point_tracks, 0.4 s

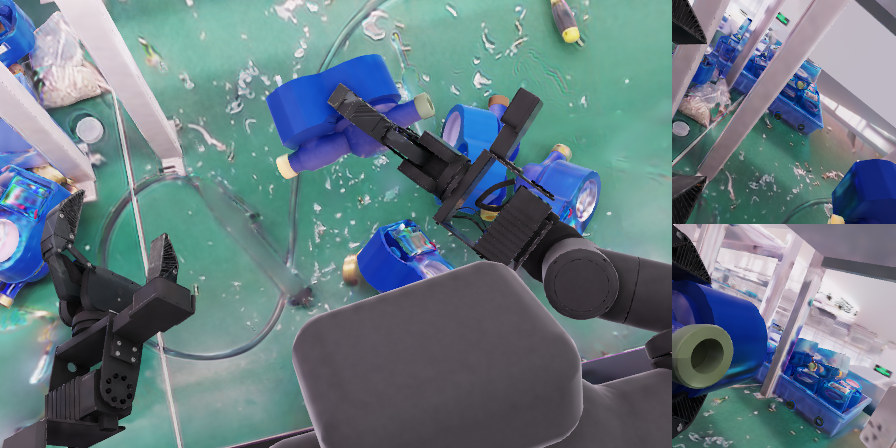R 13 -150 985, -75 -61 27, 34 0 94, 85. L -243 -22 949, -2 -81 59, 68 43 60, 108. Camera 1176, 0 -24 -97
0: (426.0, 156.7, 0.953)
1: (331.8, 90.2, 0.936)
2: (360.7, 103.4, 1.035)
10: (106.6, 294.9, 0.878)
11: (167.2, 228.4, 0.987)
12: (73.4, 178.5, 0.910)

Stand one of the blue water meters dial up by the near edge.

0: (415.6, 159.4, 0.944)
1: (336.4, 89.3, 0.968)
2: (352.9, 112.6, 1.026)
10: (134.7, 306.2, 0.890)
11: (187.2, 235.6, 0.999)
12: (111.1, 183.0, 0.905)
